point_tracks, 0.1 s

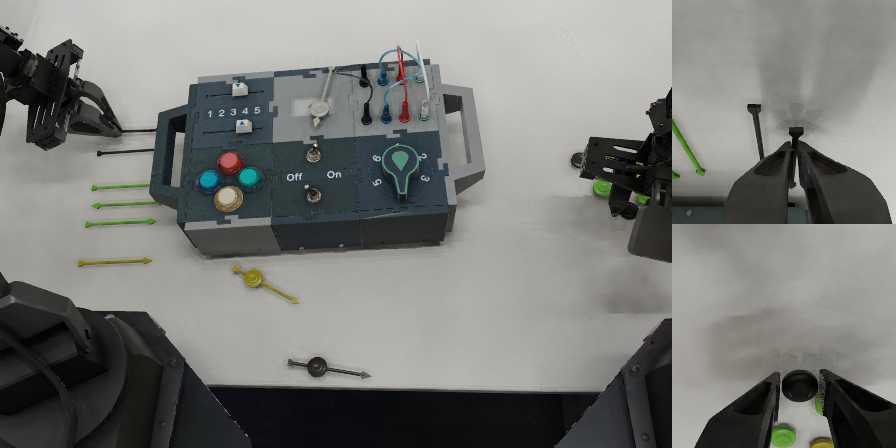R 343 -17 719, 8 44 90, -95 -24 20, 23. L -309 -131 857, 49 39 78, -2 -89 46, 2. Camera 706, -8 -44 -90
0: (672.6, 153.4, 0.612)
1: (650.0, 213.3, 0.715)
2: (611.7, 204.9, 0.724)
10: (38.1, 79.9, 0.763)
11: (114.1, 123.0, 0.862)
12: (111.8, 136.2, 0.851)

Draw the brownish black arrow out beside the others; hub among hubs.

0: (675.0, 158.7, 0.624)
1: (650.8, 218.2, 0.726)
2: (615.9, 208.9, 0.735)
10: (37.8, 79.0, 0.764)
11: (113.5, 121.9, 0.863)
12: (111.4, 133.8, 0.854)
